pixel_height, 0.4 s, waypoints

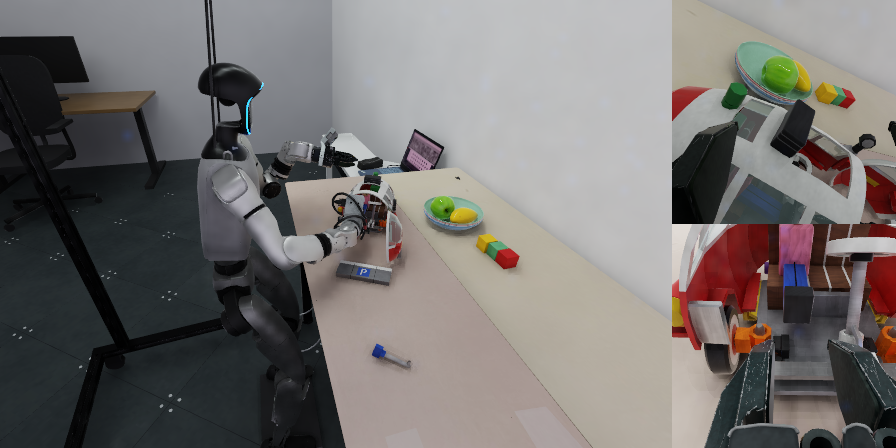R 72 533 892, 24 25 94, 97 -1 -25, 27. L 55 393 1002, 98 18 -7, 4 -52 -86, 81. Camera 587, 0 53 85, 100 0 0

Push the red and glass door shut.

R357220056501501502501 L353162195500500500501
